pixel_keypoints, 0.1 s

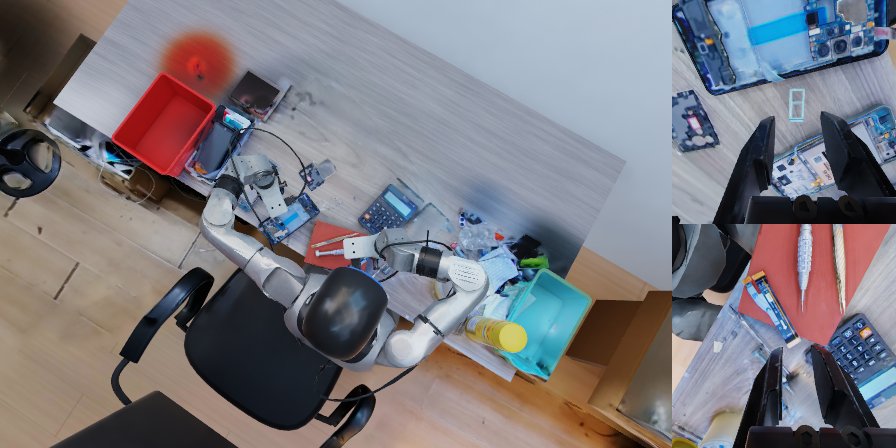R 89 67 1121, -20 17 96, -9 -98 15, 21. L -168 -76 1206, 7 31 95, -92 39 -6, 34. Camera 1218, 0 -15 -99

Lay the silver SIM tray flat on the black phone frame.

R550531500536554500534526501 L430433514428467512450454513
